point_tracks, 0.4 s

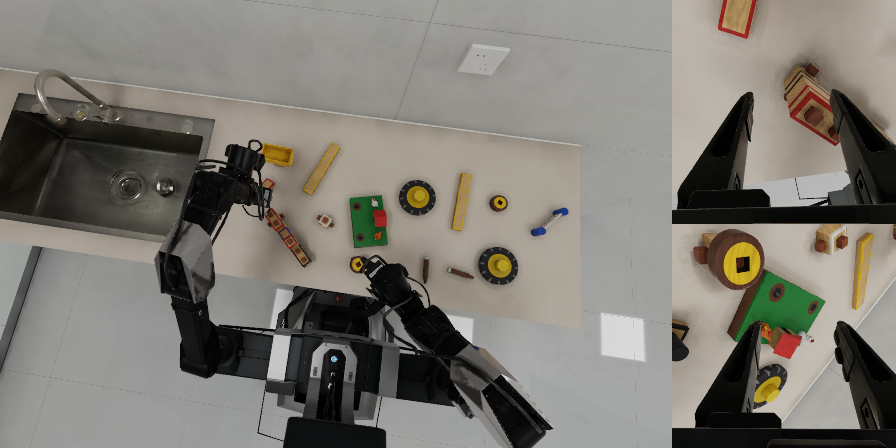R 88 110 791, -38 -36 85, -52 -68 -52, 47. L -209 -75 826, 11 -1 99, 97 23 -11, 47. Camera 950, -1 -19 -98
0: (394.1, 290.7, 0.689)
1: (375.1, 273.1, 0.808)
2: (363.4, 257.8, 0.773)
10: (242.1, 193.0, 0.707)
11: (272.0, 199.6, 0.823)
12: (249.3, 194.4, 0.830)

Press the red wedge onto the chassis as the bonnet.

0: (394.1, 290.7, 0.689)
1: (375.0, 273.1, 0.808)
2: (363.3, 257.8, 0.773)
10: (237.7, 183.5, 0.787)
11: (266.8, 190.8, 0.901)
12: (248.3, 179.8, 0.908)
